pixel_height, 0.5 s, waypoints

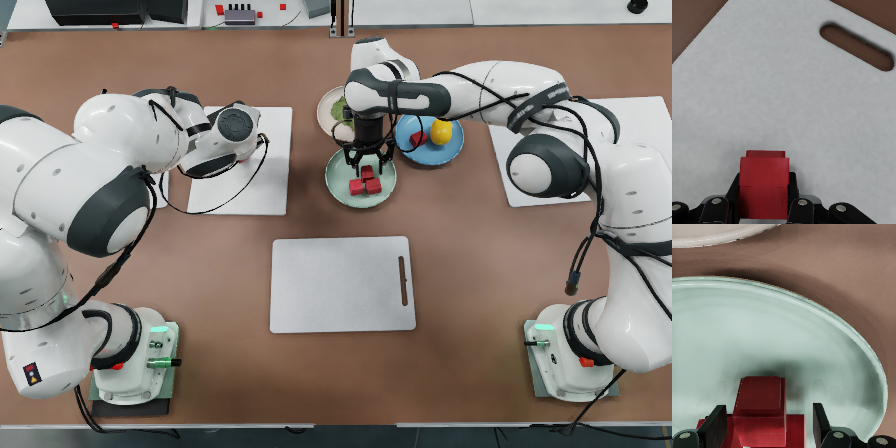R 84 1008 539, 5 86 -51, 99 1 12, 63. L -282 1000 592, -21 92 34, 85 0 52, 32. Camera 1038, -1 93 36, 100 1 0

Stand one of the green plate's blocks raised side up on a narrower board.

R368172030500500499459 L239148064501500500536
